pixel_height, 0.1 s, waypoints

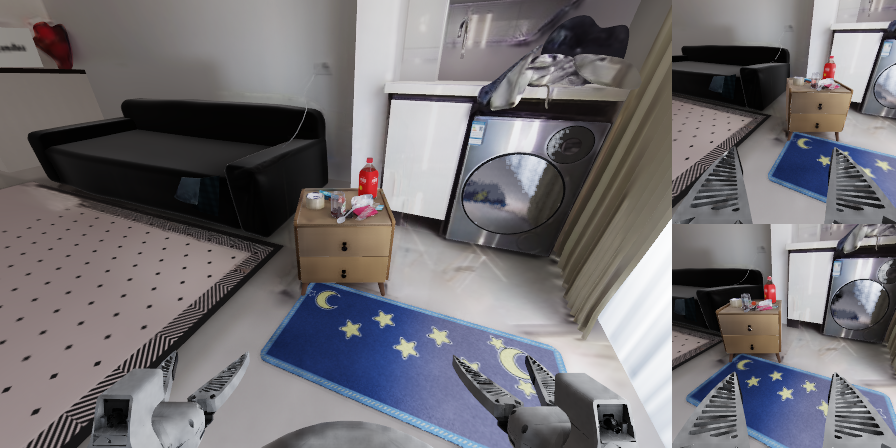R 278 452 294, 0 38 93, 100 0 1, 119. L -226 453 302, 1 36 93, 100 -1 -1, 119. Base. Camera 879, 0 50 87, 100 0 0

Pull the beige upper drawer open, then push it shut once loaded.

R493363427 L210359426500500500500 B515500500
